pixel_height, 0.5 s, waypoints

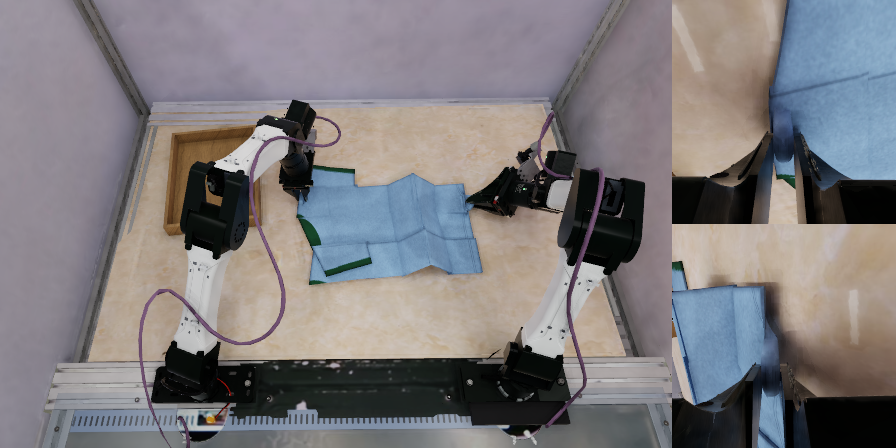R 312 923 603, -64 53 56, 58 81 -10, 12. L -106 927 628, 10 97 22, 99 -8 -13, 12. Camera 949, -2 86 50, 100 2 0

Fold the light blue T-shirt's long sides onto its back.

R477191039510500496488 L302193026502500499488
